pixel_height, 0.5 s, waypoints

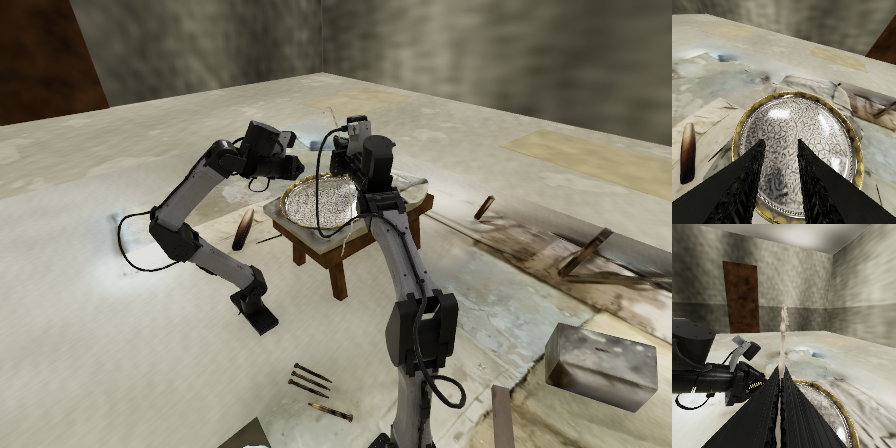R 1 286 775, -43 -22 88, 90 0 44, 2. L -116 411 890, 49 41 77, 87 -12 -49, 36. Camera 847, 0 56 83, 100 0 0

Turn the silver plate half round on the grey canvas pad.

R337141561500500500498 L283183381485452480499
